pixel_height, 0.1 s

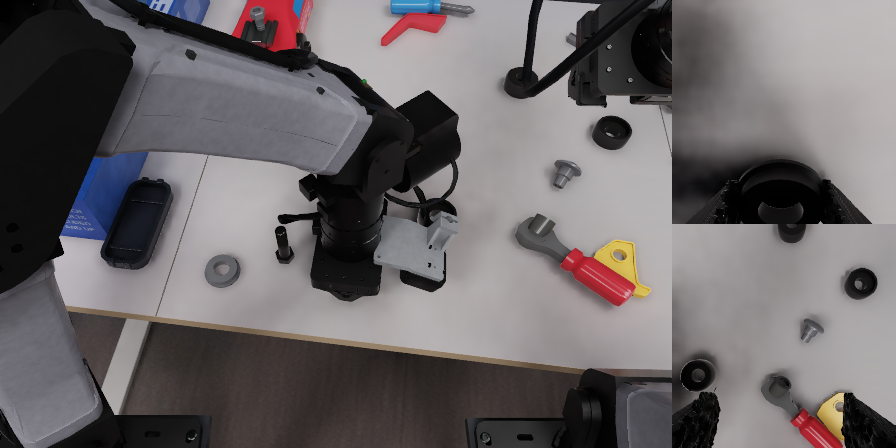R 235 334 350, 2 86 51, 100 -1 -4, 61. L 10 542 271, 0 100 0, -14 0 -99, 40. Camera 555, -1 85 53, 100 1 0

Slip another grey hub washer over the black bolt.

R613085221500500500501 L348275022500500500460
